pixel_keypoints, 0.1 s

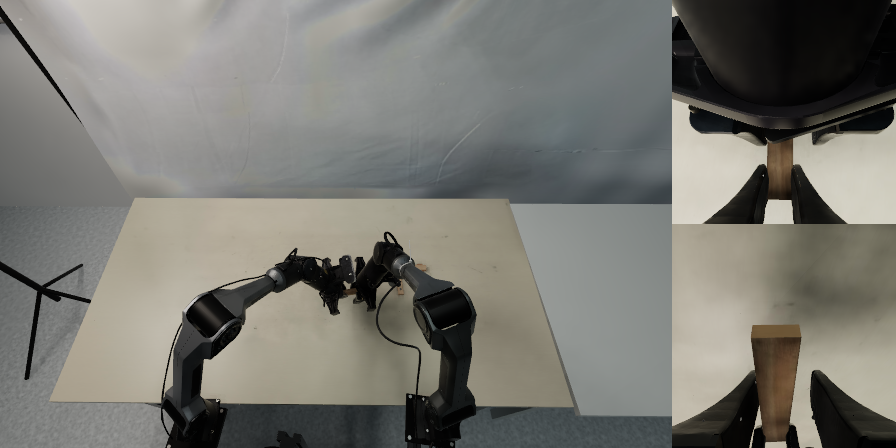R 60 209 1041, -33 61 72, 18 79 -59, 38. L 20 199 1026, 48 42 77, 16 82 -55, 17. Camera 1043, -1 -56 -83

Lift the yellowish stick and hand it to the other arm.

R535573509517587512521617509 L484586515504610518503601509
